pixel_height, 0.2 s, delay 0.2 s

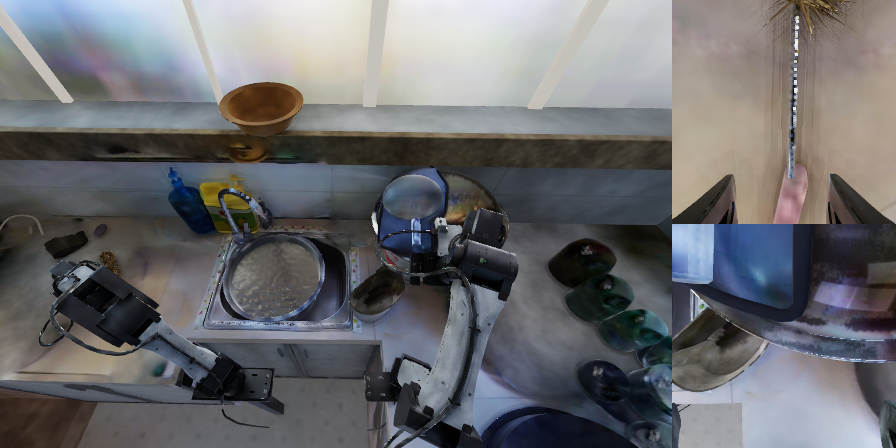R 230 573 313, -1 88 47, 100 2 -2, 98. L -655 837 331, -20 97 14, 61 1 79, 45. Camera 887, 0 79 62, 100 0 0

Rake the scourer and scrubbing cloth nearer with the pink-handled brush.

R434270314 L129315062525511523506
